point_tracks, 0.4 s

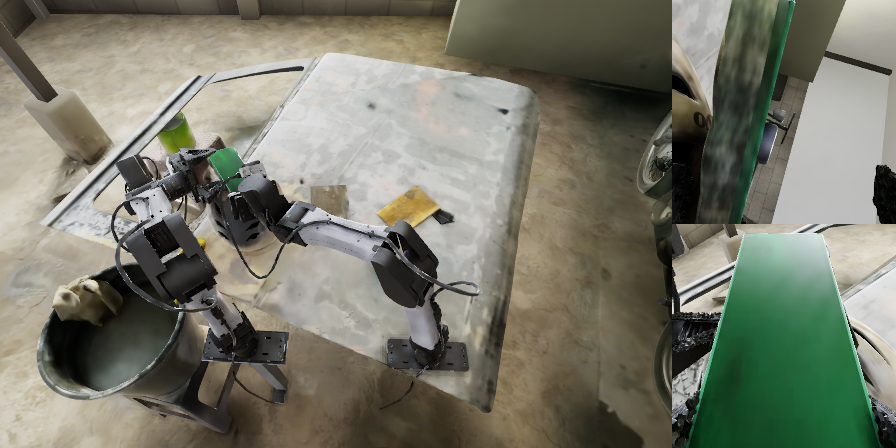R -228 -80 889, -55 -37 75, 83 -35 44, 74. L -306 -145 895, 72 -50 47, -6 -73 -68, 92. Camera 935, 1 -52 -85
0: (265.2, 208.7, 0.800)
1: (228.4, 198.5, 0.869)
2: (263.3, 187.0, 0.910)
10: (171.9, 188.4, 0.839)
11: (209.7, 148.1, 0.857)
12: (222.4, 184.8, 0.934)

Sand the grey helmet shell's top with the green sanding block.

0: (265.2, 221.8, 0.793)
1: (232.3, 212.2, 0.870)
2: (262.3, 201.8, 0.904)
10: (177.0, 197.3, 0.857)
11: (214.0, 157.5, 0.879)
12: (226.2, 194.4, 0.953)
